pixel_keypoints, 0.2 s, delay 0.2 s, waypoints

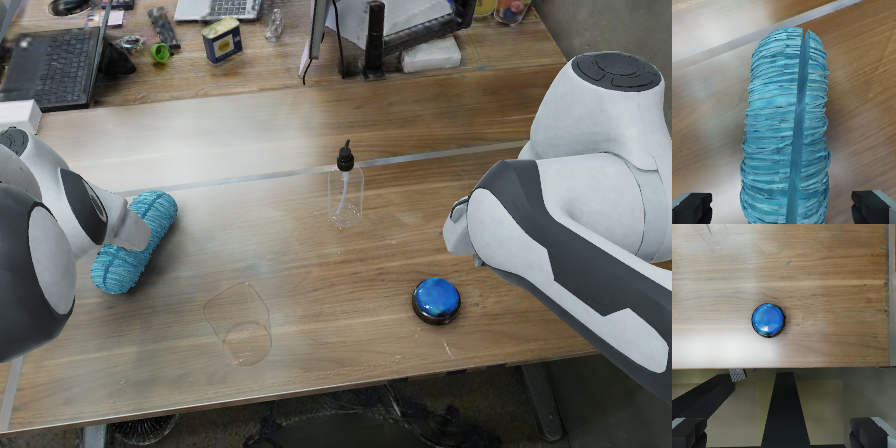R 226 36 673, -1 58 82, 99 -10 8, 78. L -393 25 911, 5 41 91, 97 20 -14, 78. Camera 880, 0 -58 -82

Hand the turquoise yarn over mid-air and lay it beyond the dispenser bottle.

L243492534302543530252526530
